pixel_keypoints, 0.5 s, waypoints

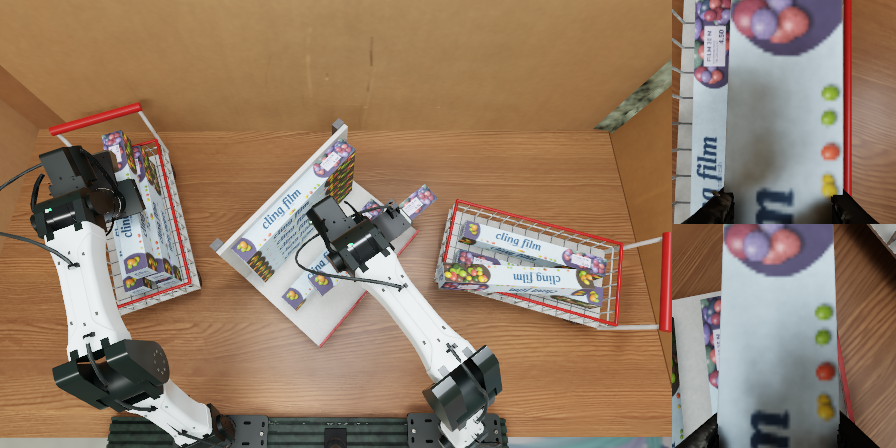R 81 31 839, 32 -10 94, 64 75 -13, 36. L -434 -52 828, -16 -15 98, 94 -31 10, 37. Camera 988, 0 -32 -95

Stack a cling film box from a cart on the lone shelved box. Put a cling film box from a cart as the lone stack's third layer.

R495544518507521514513530521 L268472500296461498287465503
